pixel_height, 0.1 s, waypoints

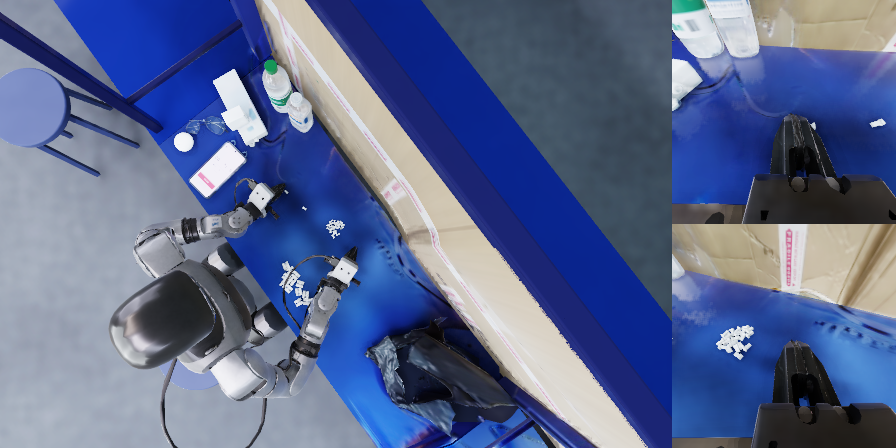R 50 975 -20, 46 43 77, 86 1 -51, 0. L -151 995 159, 64 42 64, 71 0 -71, 0. Camera 1003, 0 100 5, 100 0 0

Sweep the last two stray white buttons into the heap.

R354251028500500500500 L286191004498501502500
